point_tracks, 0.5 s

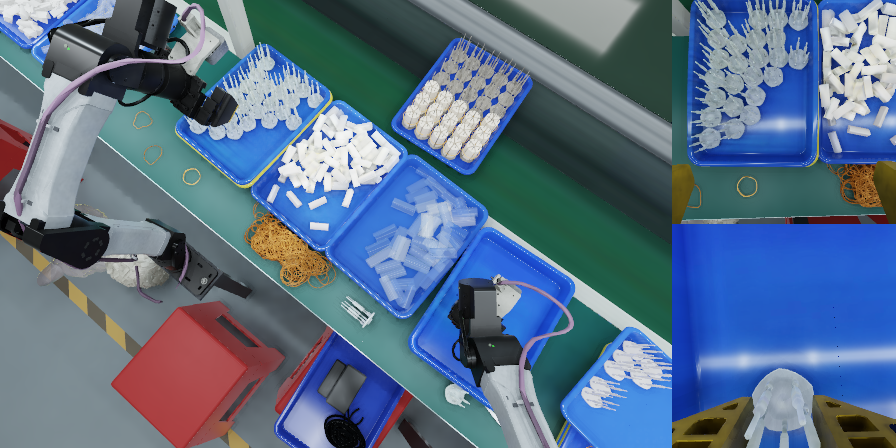R 294 179 858, 32 -10 94, 77 61 -19, 29. L -227 -234 722, 31 -12 94, 78 60 -18, 94. Camera 947, 0 -26 -96
0: (476.2, 328.9, 0.745)
1: (466.1, 301.6, 0.863)
2: (485.7, 316.8, 0.853)
10: (158.9, 77.2, 0.609)
11: (231.4, 109.8, 0.712)
12: (184.7, 74.6, 0.733)

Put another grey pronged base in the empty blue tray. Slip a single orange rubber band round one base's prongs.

0: (476.8, 328.2, 0.734)
1: (459.8, 294.1, 0.854)
2: (492.4, 319.6, 0.840)
10: (143.7, 98.7, 0.653)
11: (209.5, 116.8, 0.756)
12: (177.7, 93.3, 0.770)
